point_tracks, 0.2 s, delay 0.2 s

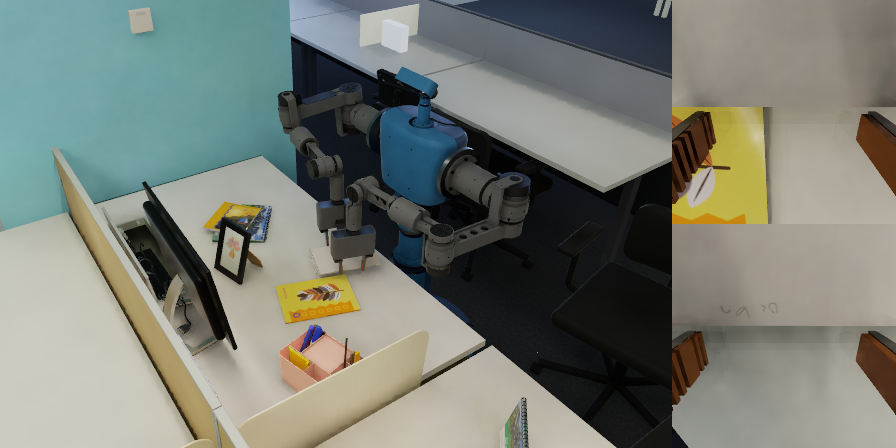R 6 57 2086, 2 85 52, -96 15 -22, 68. L 52 146 1953, -1 81 59, 96 -15 22, 67. Camera 1269, 0 -83 -56
0: (337.3, 210.5, 2.023)
1: (350.0, 238.5, 2.095)
2: (325.6, 242.6, 2.076)
10: (353.1, 239.5, 1.883)
11: (364.8, 266.7, 1.963)
12: (339.0, 271.2, 1.943)

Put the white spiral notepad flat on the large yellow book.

0: (324.5, 222.2, 1.975)
1: (338.8, 252.1, 2.037)
2: (313.6, 256.5, 2.017)
10: (341.0, 253.1, 1.829)
11: (353.6, 280.4, 1.910)
12: (326.9, 285.5, 1.888)
